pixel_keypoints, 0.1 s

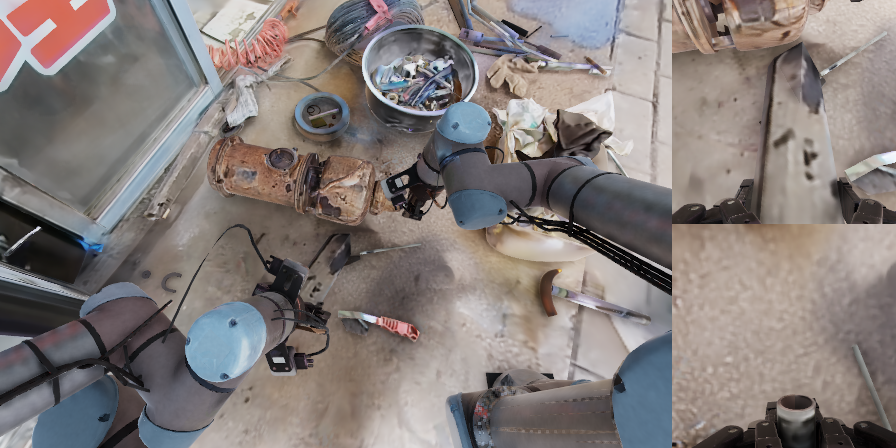R 178 -38 782, -10 40 91, -24 88 -41, 27. L -66 155 643, 19 9 98, 89 41 -21, 69. Camera 757, -1 -41 -91

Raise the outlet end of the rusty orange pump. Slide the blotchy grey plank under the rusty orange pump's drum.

R589440500572472493571482507 L452636502482623510460609495
